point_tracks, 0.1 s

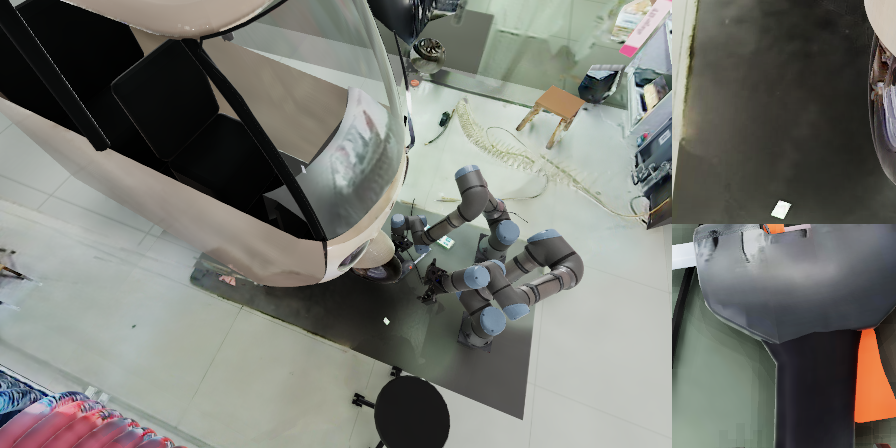R 380 184 2092, 14 67 73, -84 48 -27, 56. L 352 270 1427, -44 30 85, 35 -81 46, 87. Camera 1934, 0 -50 -87
0: (398.0, 241.6, 2.005)
1: (403.0, 251.0, 2.102)
2: (393.3, 257.1, 2.082)
10: (440.5, 284.5, 1.325)
11: (423.4, 277.3, 1.452)
12: (417.3, 300.5, 1.402)

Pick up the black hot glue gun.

0: (397.9, 242.0, 2.008)
1: (402.9, 251.2, 2.106)
2: (393.2, 257.4, 2.085)
